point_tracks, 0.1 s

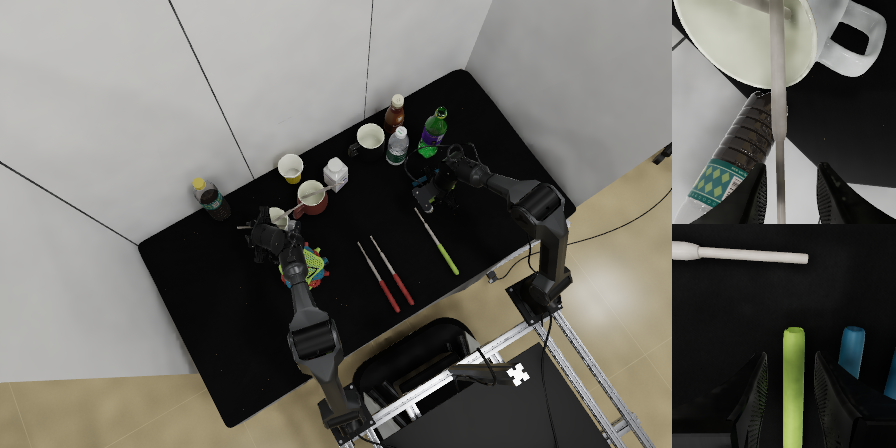R 294 -80 1410, -5 32 95, -54 -80 25, 26. L -229 18 1270, -55 -13 82, -11 99 8, 28. Camera 1362, -1 -29 -96
0: (444.4, 181.0, 1.297)
1: (438.3, 203.4, 1.405)
2: (429.2, 191.2, 1.416)
10: (270.7, 237.6, 1.171)
11: (250.5, 239.4, 1.272)
12: (252.3, 222.0, 1.268)

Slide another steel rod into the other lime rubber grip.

0: (443.6, 182.6, 1.312)
1: (437.8, 204.8, 1.420)
2: (428.6, 192.5, 1.431)
10: (268.0, 235.8, 1.183)
11: (249.0, 236.5, 1.285)
12: (250.8, 219.6, 1.280)
